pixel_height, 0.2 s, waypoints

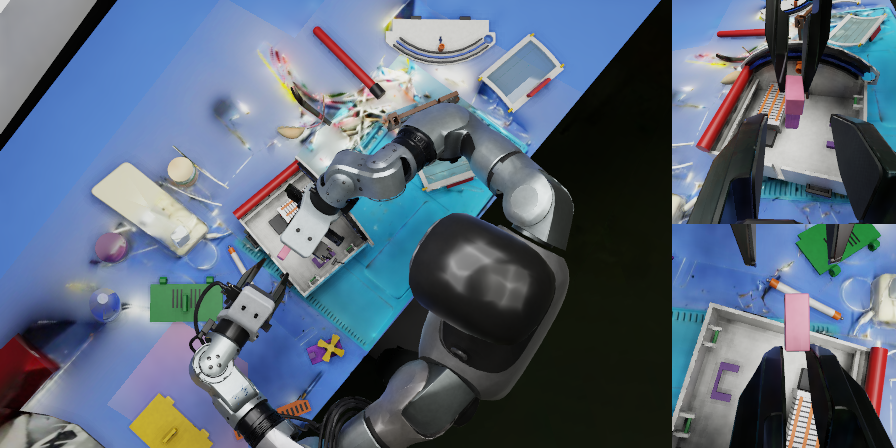R -67 1069 168, -48 77 -42, -80 -19 57, 11. L -95 1054 117, 47 36 81, 81 18 -55, 35. Camera 1206, 0 98 18, 100 0 0

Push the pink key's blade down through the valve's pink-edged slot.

R299228135502500495489 L273272153501500501501
